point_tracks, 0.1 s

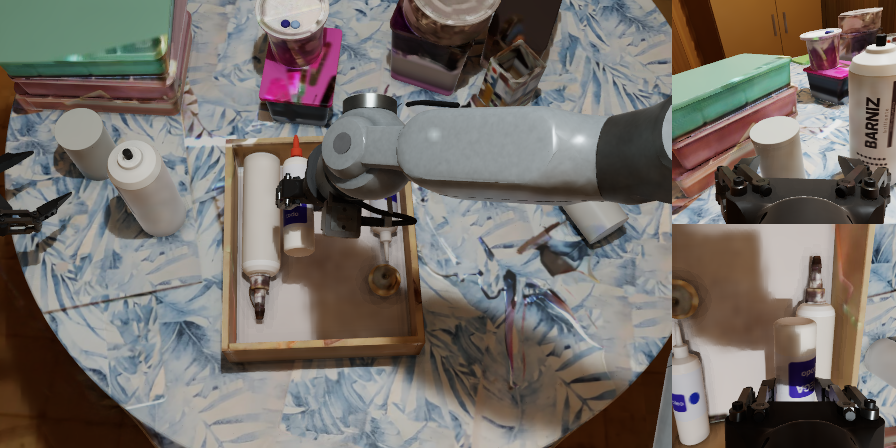R -54 -25 1026, -28 16 95, -96 -6 -27, 43. L -425 -74 1054, 62 -49 61, 70 70 -15, 89. Camera 1066, 0 -38 -93
0: (319.9, 189.4, 0.912)
1: (319.7, 207.8, 1.034)
2: (277.1, 205.0, 1.017)
10: (-26.5, 213.2, 0.981)
11: (72.8, 199.8, 1.046)
12: (25.6, 149.2, 1.063)

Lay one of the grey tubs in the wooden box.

0: (320.6, 188.6, 0.912)
1: (306.1, 206.0, 1.029)
2: (292.5, 205.1, 1.023)
10: (-25.0, 214.6, 1.008)
11: (70.2, 193.8, 1.071)
12: (20.4, 153.0, 1.095)
